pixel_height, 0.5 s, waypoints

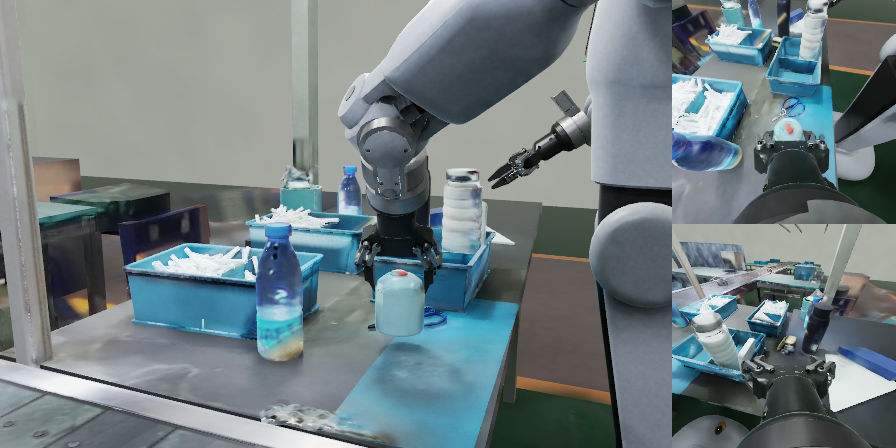R 343 181 1350, -80 58 15, 17 -3 99, 102. L 90 259 829, 11 82 56, 98 -1 -17, 70. Camera 352, 0 20 98, 100 0 0

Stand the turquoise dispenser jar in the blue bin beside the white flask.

L412216183501509502459
